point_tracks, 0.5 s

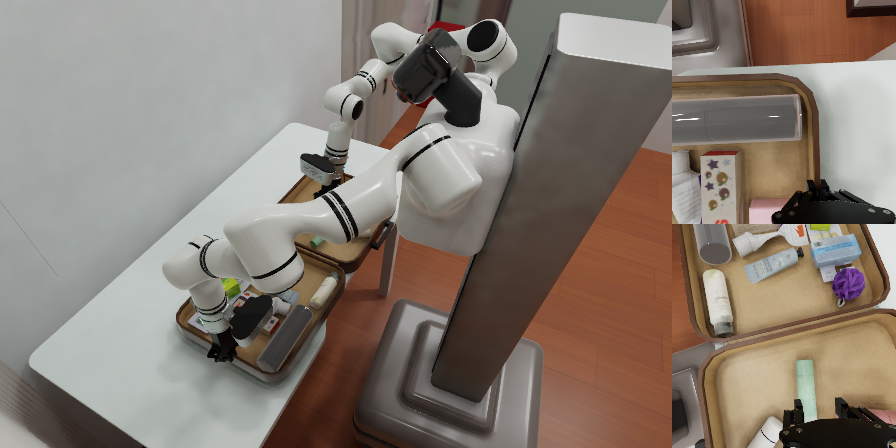R -29 -20 1159, -15 79 60, -76 -48 45, 41. L -232 287 911, -1 71 71, -48 62 -62, 6. Camera 894, 0 -70 -71
0: (331.6, 180.3, 1.088)
1: (333.8, 222.2, 1.145)
2: (317.5, 211.8, 1.173)
10: (220.0, 325.8, 0.826)
11: (226.7, 359.7, 0.903)
12: (234.3, 350.0, 0.919)

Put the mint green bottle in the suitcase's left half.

0: (329.9, 197.3, 1.116)
1: (332.2, 237.4, 1.173)
2: (316.5, 227.3, 1.200)
10: (220.0, 325.7, 0.826)
11: (227.6, 358.5, 0.905)
12: (233.4, 351.1, 0.917)
